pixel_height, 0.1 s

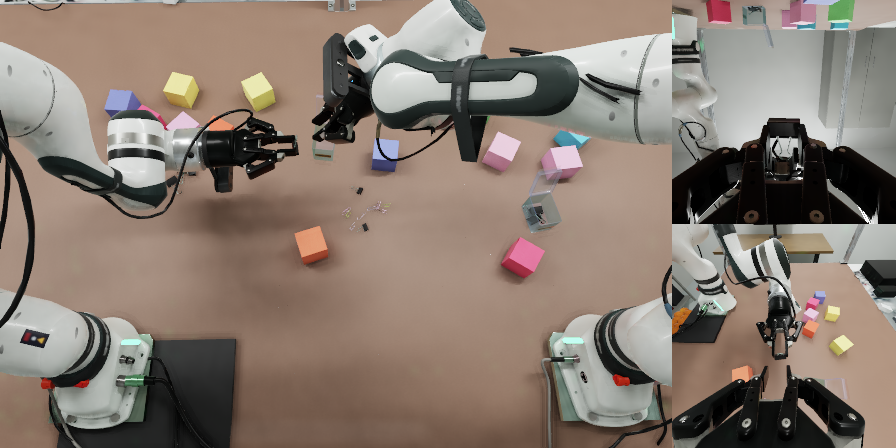R -41 758 482, -62 78 -3, -3 1 100, 33. L -105 819 480, 100 1 5, -5 0 100, 29. Camera 1036, -1 94 35, 100 1 0

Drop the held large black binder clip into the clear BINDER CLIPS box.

R316127281501498503499 L289146216500500500471
